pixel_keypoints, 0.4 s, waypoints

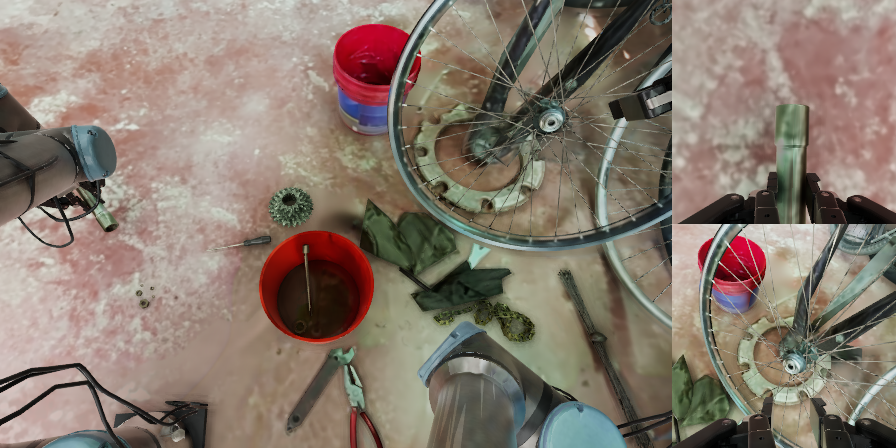R 356 -145 448, -4 -6 100, 92 -39 1, 34. L -515 -47 796, -1 45 89, -75 59 -31, 26. Camera 765, 2 -42 -91

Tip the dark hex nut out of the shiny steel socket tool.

R887264500775333500820304500 L217430499250481506259471497
